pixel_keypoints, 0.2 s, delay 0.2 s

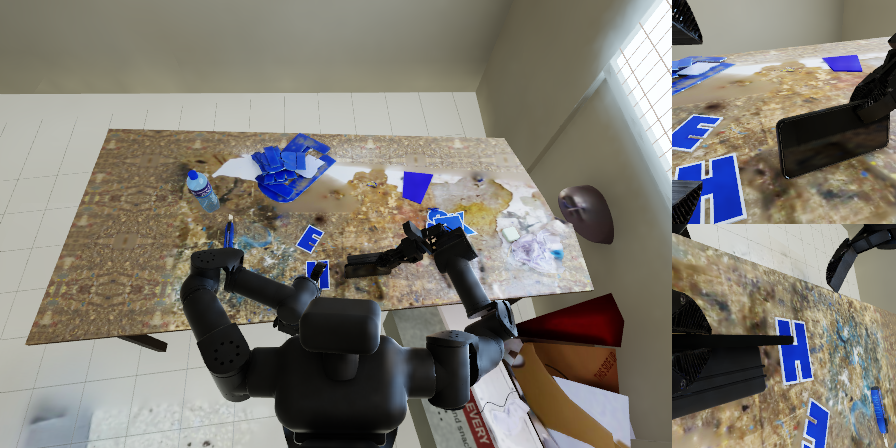R 160 146 1324, -80 44 41, -9 -77 64, 12. L -47 170 1233, 30 -49 82, -16 82 55, 105. Camera 1311, -1 -47 -88

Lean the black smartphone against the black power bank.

R572540501544563504544556499 L474609500484595500489553500
